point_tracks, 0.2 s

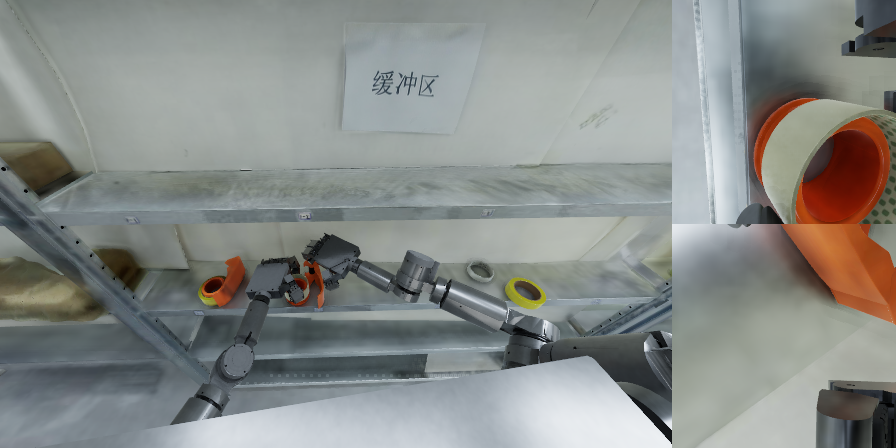R -29 154 759, -4 63 77, 40 72 -57, 95, tips -59 -41 149, -89 -150 147, -64 -168 144, -6 -90 64. L -139 207 742, 39 70 60, -36 -48 80, 74, tips -57 71 137, -77 161 130, -47 172 130, -11 105 32. Base. Head -8 40. Camera 692, 1 -77 -64
0: (327.6, 250.6, 0.666)
1: (320.9, 256.5, 0.792)
2: (333.9, 285.4, 0.726)
3: (-0.059, -0.041, 0.149)
4: (-0.089, -0.150, 0.147)
5: (-0.064, -0.168, 0.144)
6: (-0.006, -0.090, 0.064)
10: (272.5, 265.9, 0.670)
11: (290.2, 278.2, 0.779)
12: (296.4, 298.4, 0.704)
13: (-0.057, 0.071, 0.137)
14: (-0.077, 0.161, 0.130)
15: (-0.047, 0.172, 0.130)
16: (-0.011, 0.105, 0.032)
base: (0.000, 0.000, 0.000)
head: (-0.136, 0.697)

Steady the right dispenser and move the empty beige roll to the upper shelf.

0: (327.5, 250.6, 0.666)
1: (320.8, 256.3, 0.792)
2: (334.0, 285.6, 0.726)
3: (-0.059, -0.042, 0.149)
10: (272.0, 263.3, 0.663)
11: (290.0, 276.2, 0.772)
12: (296.1, 296.1, 0.698)
head: (-0.133, 0.694)
